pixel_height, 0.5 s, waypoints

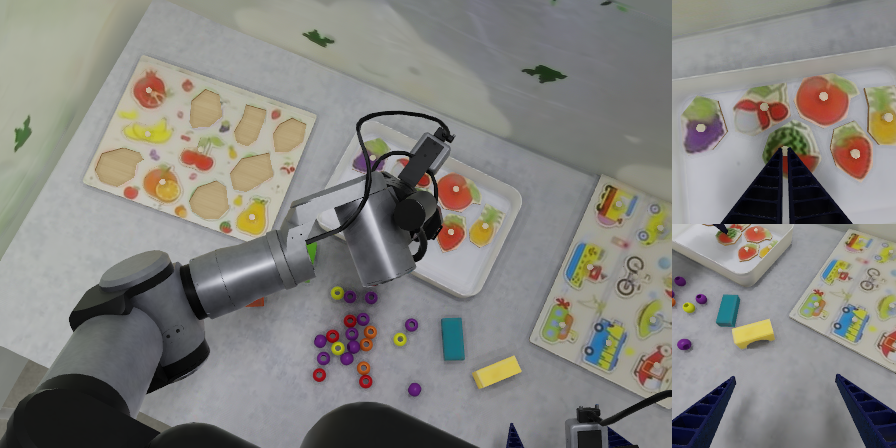R 282 1037 16, -8 71 70, 99 0 11, 103. L 113 1091 338, 29 86 41, 82 0 -58, 7. Camera 1119, 0 96 27, 100 0 0

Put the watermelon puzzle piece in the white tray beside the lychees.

R553425082500500500501 L411203020500500500513
